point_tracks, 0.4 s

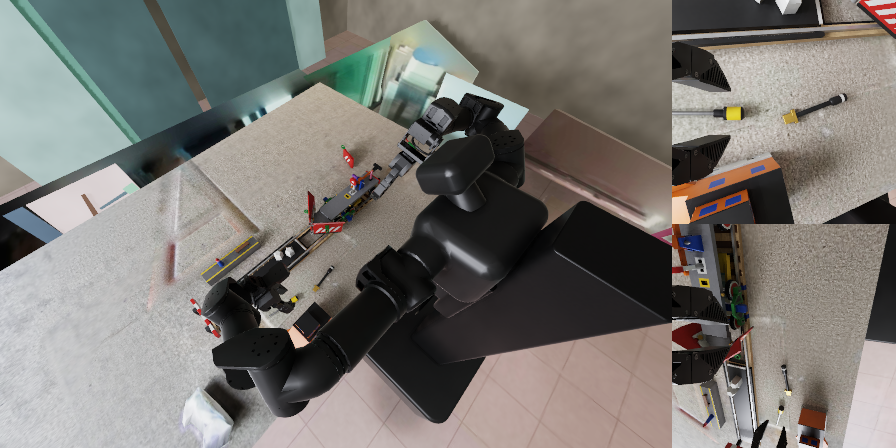R 144 -102 918, -46 61 65, -52 41 -75, 26. L -172 264 930, 29 33 90, 55 71 -43, 51. Camera 996, -1 -52 -85
0: (398.0, 169.6, 0.840)
1: (379.7, 192.8, 0.935)
2: (374.3, 197.1, 0.901)
10: (270.1, 295.8, 0.821)
11: (292.3, 307.0, 0.914)
12: (282.8, 290.2, 0.945)

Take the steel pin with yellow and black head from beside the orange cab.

0: (398.0, 169.6, 0.840)
1: (379.8, 192.8, 0.936)
2: (374.3, 197.2, 0.901)
10: (275.3, 297.0, 0.857)
11: (296.2, 306.9, 0.950)
12: (287.9, 291.8, 0.979)
